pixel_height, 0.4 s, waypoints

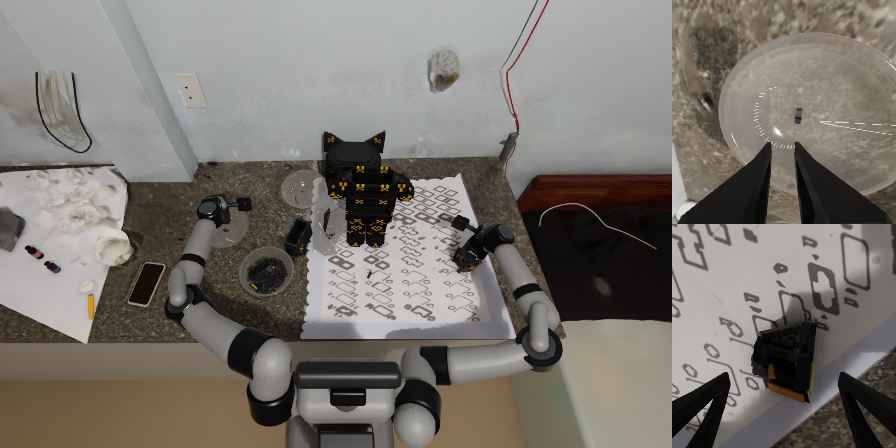R 436 1056 571, -16 98 13, 65 0 76, 89. L -391 1052 700, -10 96 26, 24 27 -93, 19. Camera 1140, 0 84 54, 100 0 0

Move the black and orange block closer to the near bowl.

R469252084 L221218094499498500501
